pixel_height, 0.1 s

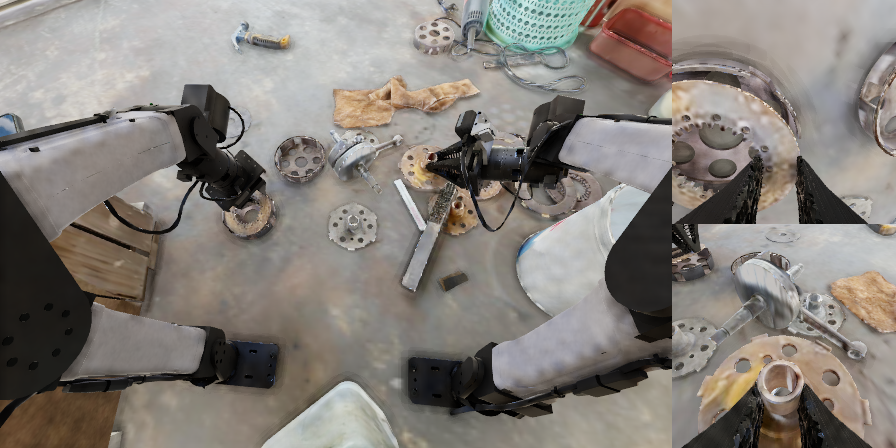R 177 454 315, -81 45 37, 42 1 91, 23. L -181 500 273, 18 97 15, 68 -23 70, 24. Camera 554, -3 92 38, 100 3 0

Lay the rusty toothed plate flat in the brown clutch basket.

R434163100500500500477 L257196054501500500493
